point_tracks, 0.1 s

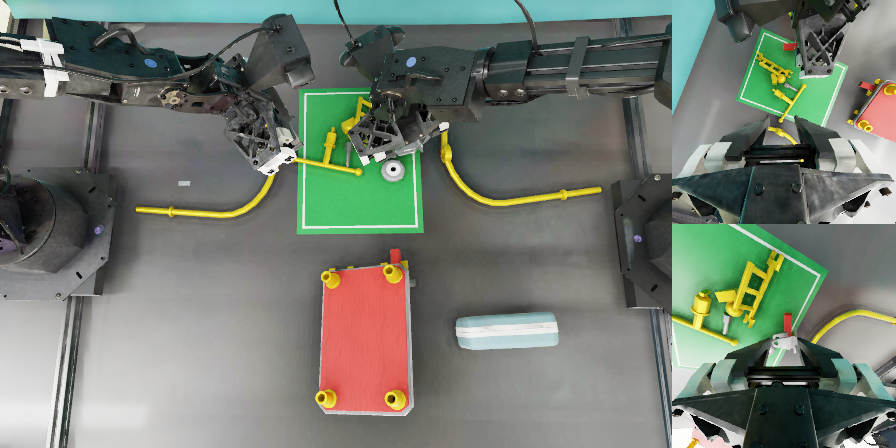R 110 -123 694, 19 17 97, 90 -43 -10, 38. L -62 -132 630, 52 7 85, 38 88 -30, 41. Camera 680, -4 -23 -97
0: (403.1, 112.1, 0.578)
1: (389.9, 152.7, 0.697)
2: (424.3, 135.7, 0.691)
10: (230.5, 104.6, 0.528)
11: (299.7, 147.7, 0.621)
12: (284.6, 112.4, 0.639)

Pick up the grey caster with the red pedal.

0: (419.0, 95.0, 0.518)
1: (407.0, 134.8, 0.636)
2: (419.2, 127.5, 0.636)
10: (225.3, 78.2, 0.492)
11: (305.5, 130.3, 0.576)
12: (286.6, 99.9, 0.603)
